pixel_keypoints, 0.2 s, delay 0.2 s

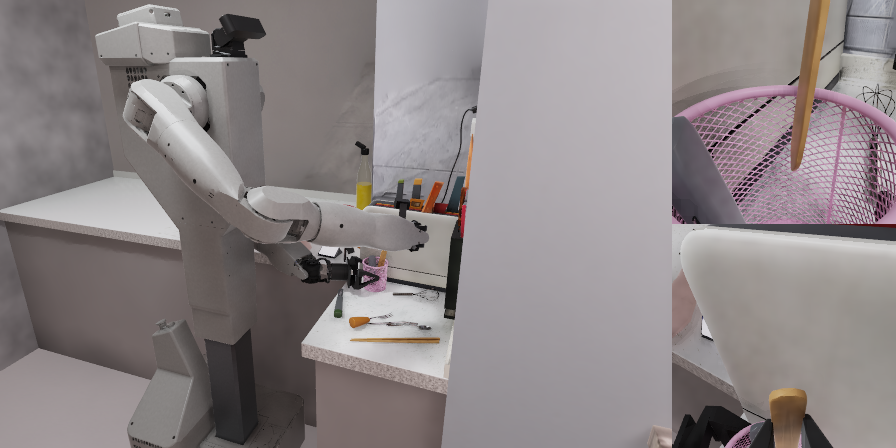R 172 26 1402, -18 -4 98, 98 9 18, 13. L 126 163 1487, 100 3 9, 7 34 -94, 82. Camera 717, 0 -94 -34

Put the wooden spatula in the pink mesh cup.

R565535513550529512556531511 L502571500540582503535564497
